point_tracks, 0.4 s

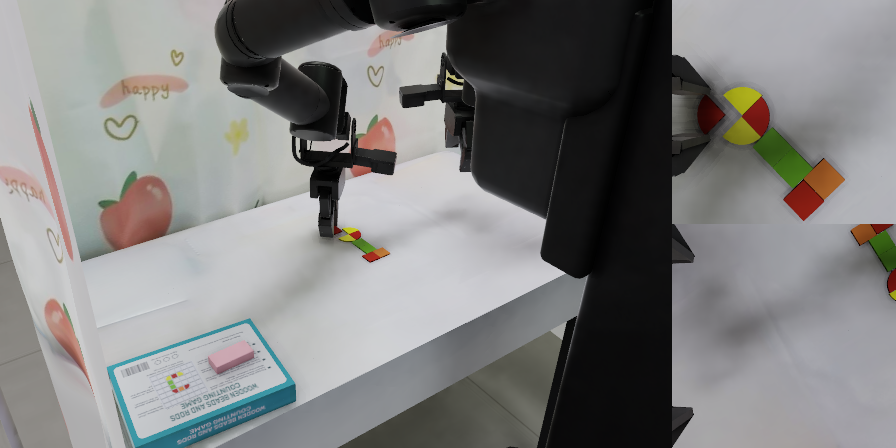R 245 -119 1285, 0 86 51, -9 -51 85, 106. L -14 2 1264, 1 86 52, -18 51 -84, 33. Camera 674, 0 -86 -52
0: (464.5, 107.7, 1.223)
1: (466.5, 178.7, 1.231)
2: (450.4, 151.5, 1.339)
10: (327.9, 170.4, 1.202)
11: (326.2, 232.2, 1.241)
12: (331.3, 218.4, 1.286)

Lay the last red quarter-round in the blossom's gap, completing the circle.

0: (464.5, 107.6, 1.223)
1: (466.5, 178.6, 1.231)
2: (450.4, 151.5, 1.339)
10: (330.4, 173.5, 1.203)
11: (329.0, 234.5, 1.244)
12: (333.6, 221.7, 1.286)
